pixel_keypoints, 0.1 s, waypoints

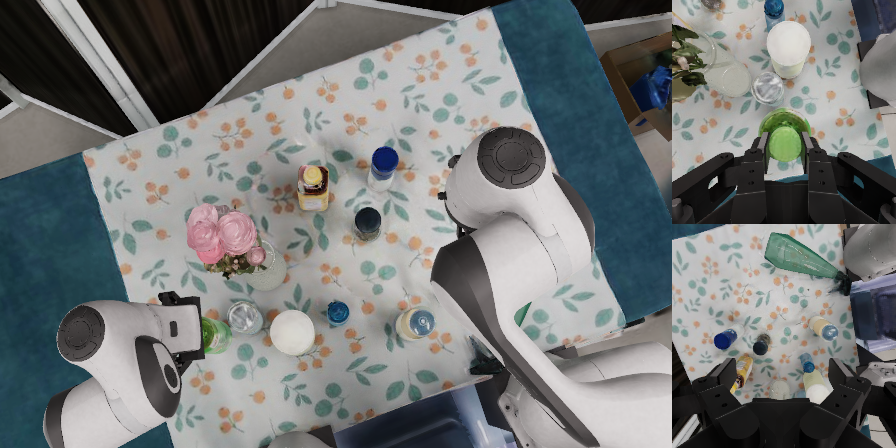R 175 -9 1139, -1 18 98, 11 98 -18, 85. L -237 179 1304, 24 14 96, 11 98 -17, 27. Camera 1591, 1 -18 -98

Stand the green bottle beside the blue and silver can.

R638464500617439500627543500 L321657520352669521351651517
